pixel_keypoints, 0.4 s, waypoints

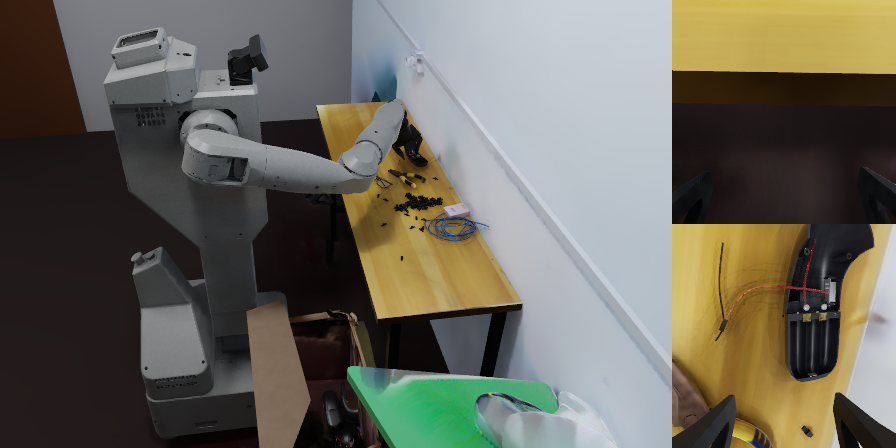R 273 -264 2185, 33 57 75, 85 -52 2, 60. L -30 -104 2180, 77 45 45, 16 55 -82, 89. Camera 1090, 0 -83 -56

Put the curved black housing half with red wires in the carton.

R569373520571411519582401519
